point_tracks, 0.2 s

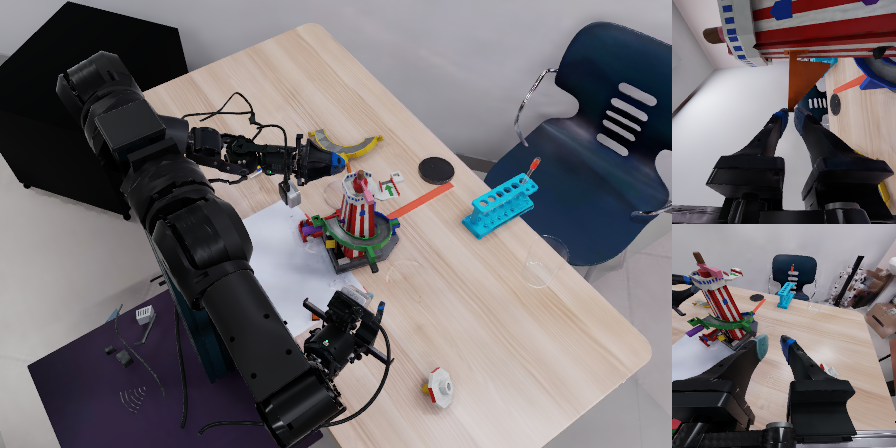R 65 125 998, 59 -47 65, 79 50 -35, 15. L 12 -115 1204, 100 8 -2, -3 48 88, 7. Camera 1094, 1 -57 -82
0: (332.3, 346.0, 0.919)
1: (367.4, 295.4, 1.004)
2: (385.1, 307.3, 0.992)
10: (281.1, 160.1, 1.206)
11: (341.9, 168.9, 1.216)
12: (342.4, 161.1, 1.192)

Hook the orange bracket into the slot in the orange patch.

0: (332.4, 346.0, 0.919)
1: (367.6, 295.5, 1.004)
2: (385.1, 307.2, 0.992)
10: (279.2, 163.4, 1.205)
11: (340.4, 168.0, 1.213)
12: (340.6, 161.9, 1.196)
